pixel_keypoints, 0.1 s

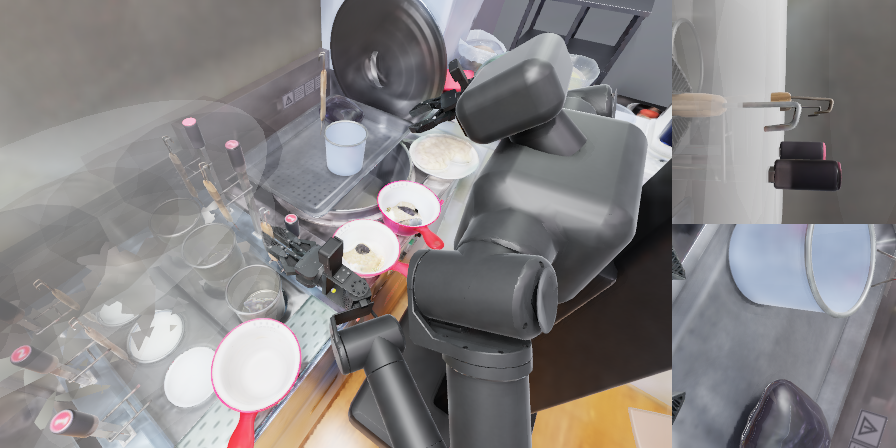R 250 -344 1017, -80 20 56, 15 -84 52, 70. L -153 23 694, -80 -52 32, 60 -63 50, 14. Camera 951, 0 -63 -77

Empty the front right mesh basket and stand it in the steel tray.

R610323500574362497575332503 L472533417431482415425490424
